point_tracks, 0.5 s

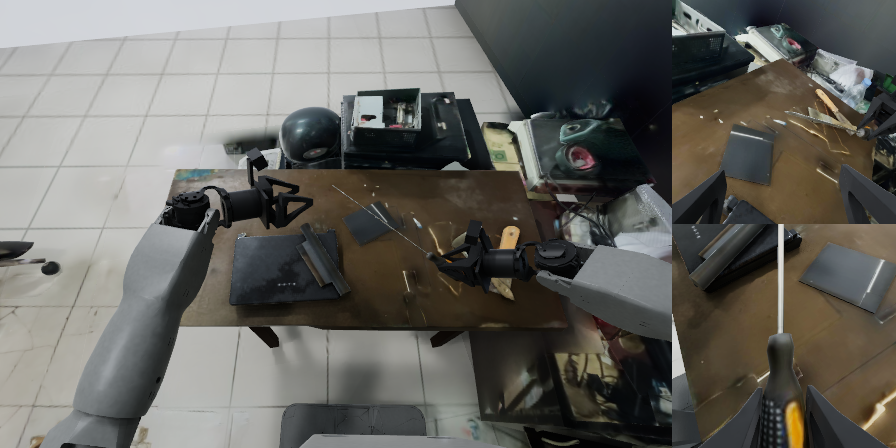R 241 87 732, -74 8 66, 44 -68 58, 27. L -73 -58 688, 88 -19 43, 46 48 -74, 69. Base. Head 0 60. Camera 799, 0 -49 -87
0: (504.2, 263.5, 0.652)
1: (442.6, 271.6, 0.718)
2: (448.1, 255.5, 0.746)
10: (242.5, 205.3, 0.637)
11: (309.3, 205.4, 0.655)
12: (292.7, 187.4, 0.721)
base: (0.000, 0.000, 0.000)
head: (0.000, 1.055)

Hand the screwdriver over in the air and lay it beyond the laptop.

0: (479.3, 256.6, 0.678)
1: (418.7, 253.6, 0.714)
2: (420.0, 247.6, 0.728)
10: (254.8, 203.8, 0.657)
11: (318.6, 210.6, 0.645)
12: (311.3, 190.2, 0.718)
head: (0.000, 1.058)
